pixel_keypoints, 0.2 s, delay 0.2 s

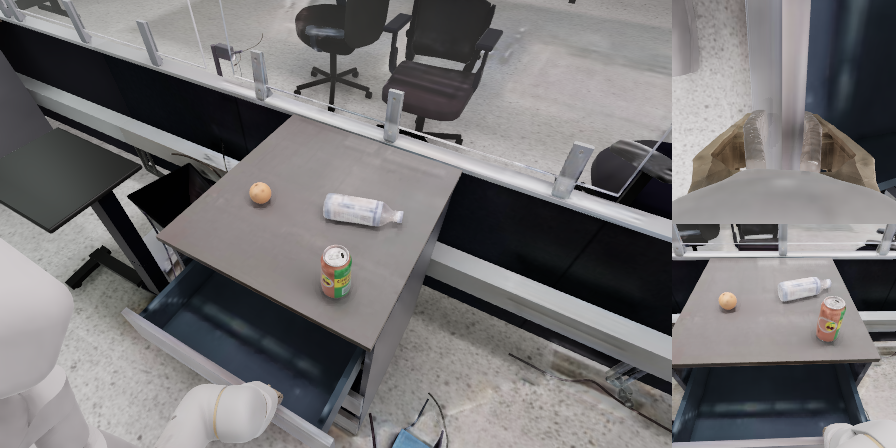R -140 399 818, 15 40 90, 45 -84 30, 26. Camera 735, 0 -66 -75

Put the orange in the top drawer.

R413769447419806441447726467
